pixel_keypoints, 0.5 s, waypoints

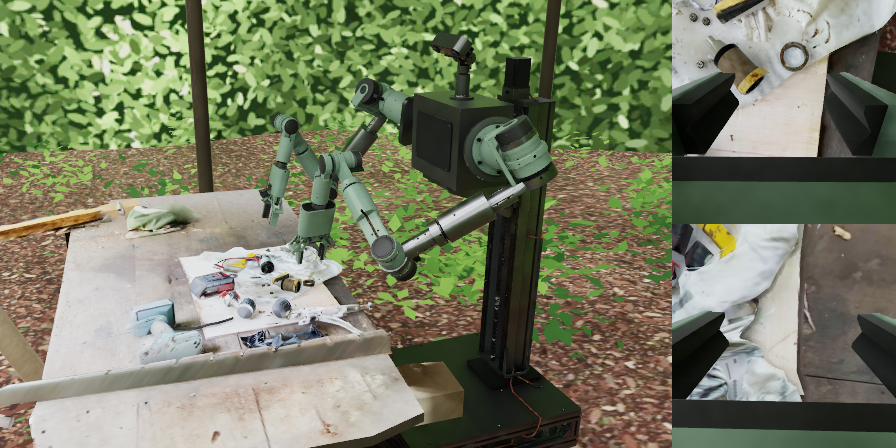R -228 -6 2310, -24 94 22, -37 -30 88, 75. L -75 98 1975, -14 76 63, 91 -15 38, 57. Camera 888, 0 -94 -34

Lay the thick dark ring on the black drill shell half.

R441448499 L470528536482572529460573543
